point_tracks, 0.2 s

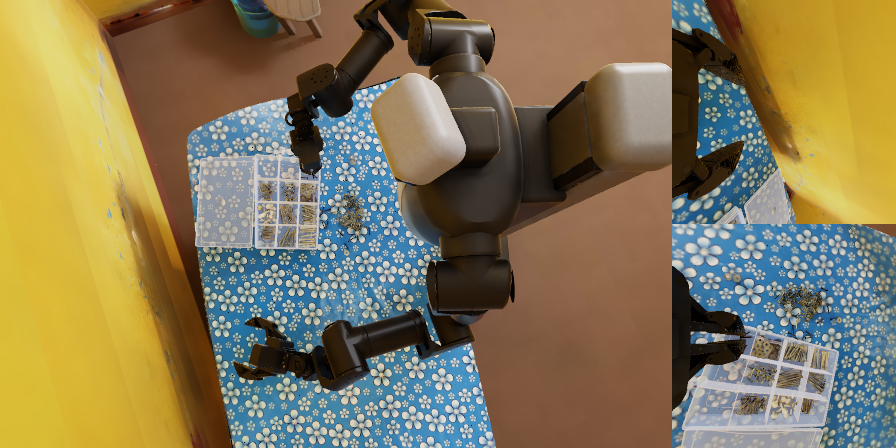R -70 -153 1436, 7 50 86, -98 21 -4, 5. L -253 305 1272, -80 -9 60, 25 -95 20, 92. Camera 1433, 0 -18 -98
0: (307.0, 145.2, 1.333)
1: (316.2, 170.5, 1.437)
2: (307.7, 172.3, 1.436)
10: (271.6, 353.7, 1.201)
11: (244.3, 320.7, 1.283)
12: (231.6, 364.1, 1.261)

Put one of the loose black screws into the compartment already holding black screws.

0: (305.1, 146.6, 1.352)
1: (313.8, 171.5, 1.456)
2: (307.1, 172.9, 1.455)
